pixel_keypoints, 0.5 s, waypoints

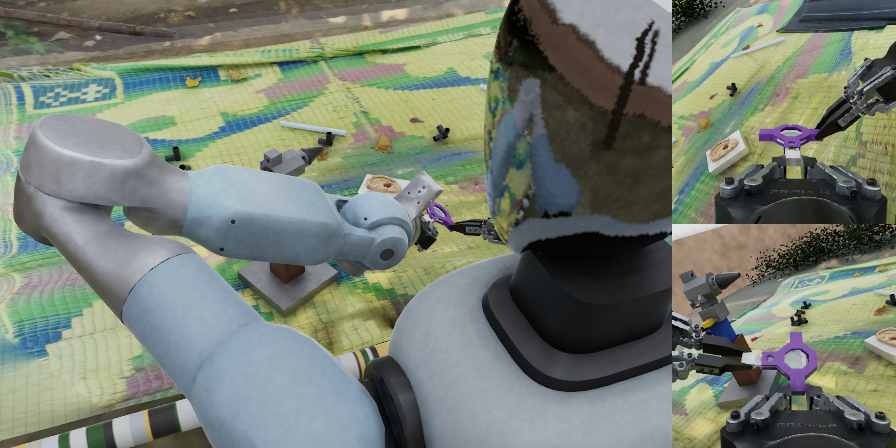R 211 4 1112, -86 -4 51, 51 -24 83, 16. L 151 -6 1072, 35 -5 93, 67 71 -21, 15. Camera 883, 0 -75 -66

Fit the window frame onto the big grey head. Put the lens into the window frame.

R688508500617505506622502494 L574498509595500509586488506
